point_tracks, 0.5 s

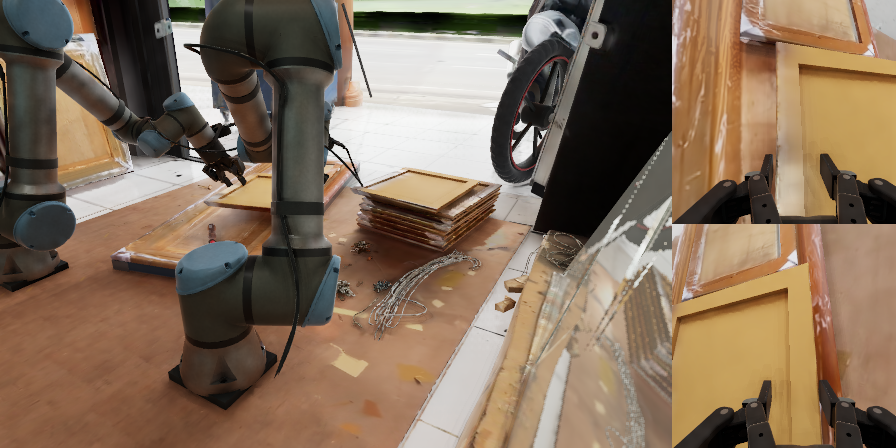R -101 -107 1377, -16 59 79, 90 42 -13, 50. L -318 -129 1437, 43 67 61, 89 -18 -42, 50. Camera 575, 0 -91 -41
0: (307.4, 161.9, 1.282)
1: (293.0, 184.4, 1.382)
2: (313.5, 193.7, 1.373)
10: (214.6, 155.1, 1.364)
11: (245.6, 181.1, 1.422)
12: (228.2, 186.0, 1.452)

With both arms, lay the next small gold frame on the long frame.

0: (299.9, 169.0, 1.295)
1: (285.4, 190.5, 1.394)
2: (305.7, 199.8, 1.387)
10: (209.5, 161.3, 1.370)
11: (240.7, 186.6, 1.430)
12: (223.5, 191.4, 1.458)
